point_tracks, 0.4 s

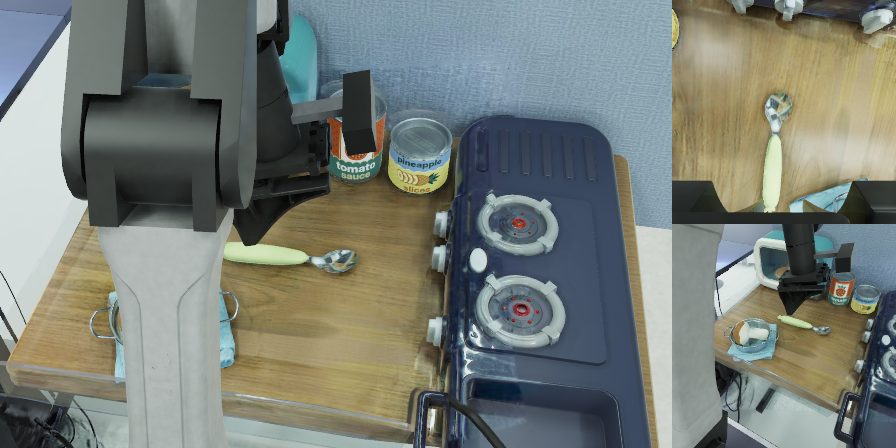R -85 -1 816, 20 73 65, -1 67 -74, 36. Camera 658, 0 -69 -73
0: (213.8, 123.5, 0.738)
1: (252.3, 203.8, 0.837)
2: (247.0, 242.2, 0.795)

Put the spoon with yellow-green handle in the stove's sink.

0: (235.2, 111.0, 0.731)
1: (270.5, 189.0, 0.833)
2: (262.5, 229.0, 0.794)
